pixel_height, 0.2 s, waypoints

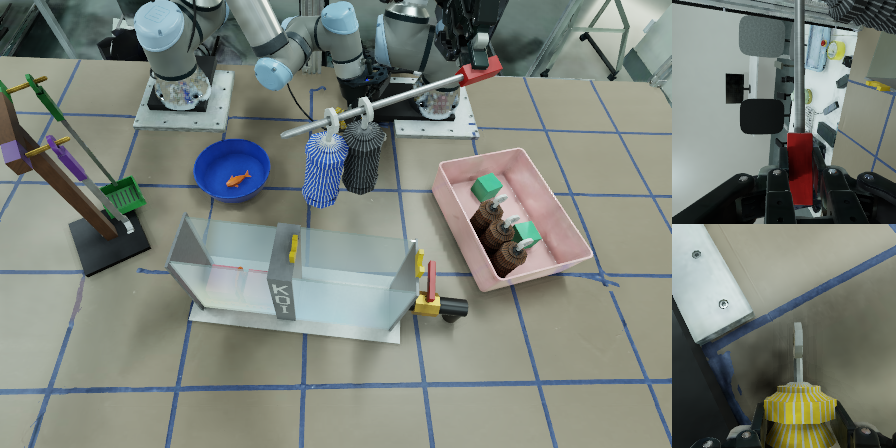R 129 763 760, 30 94 -15, -44 0 -90, 52. L 200 301 419, 12 34 -93, -11 94 32, 20. Camera 796, 6 87 50, 100 -7 0

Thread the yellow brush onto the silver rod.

R363125044500500500460 L474065494500500500480
